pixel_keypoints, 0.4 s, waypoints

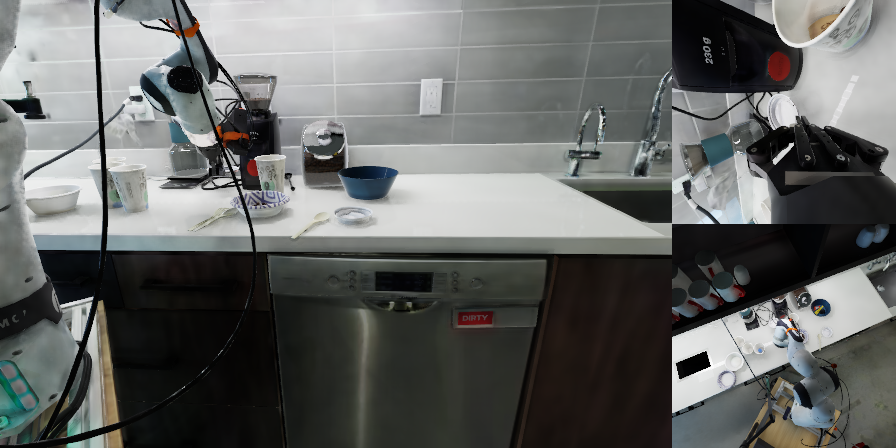R -333 -153 1070, -7 43 90, 11 90 -42, 7. Camera 297, -3 -94 -34

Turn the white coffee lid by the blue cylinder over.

R375380491385415491385423494
